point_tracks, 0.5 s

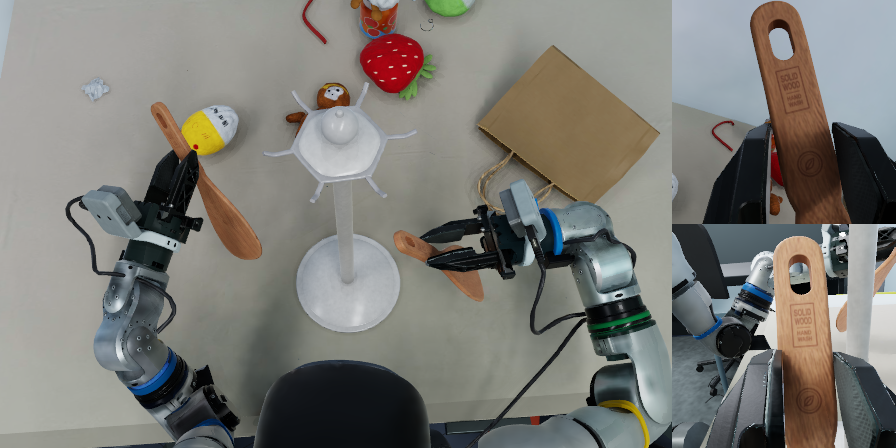R 107 29 700, -99 13 -8, -15 -88 46, 26. L -178 -75 732, 29 -94 20, 78 11 -62, 28. Camera 869, -2 -40 -91
0: (537.2, 235.7, 0.710)
1: (437.5, 268.9, 0.690)
2: (428.3, 231.9, 0.711)
10: (146.4, 257.1, 0.709)
11: (195.5, 159.8, 0.718)
12: (169.3, 157.9, 0.747)

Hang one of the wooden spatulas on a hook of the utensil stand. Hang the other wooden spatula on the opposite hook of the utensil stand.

0: (542.3, 216.9, 0.706)
1: (446.6, 230.5, 0.668)
2: (441.8, 214.1, 0.677)
10: (134.5, 256.5, 0.697)
11: (194.3, 167.5, 0.680)
12: (184.8, 159.8, 0.691)
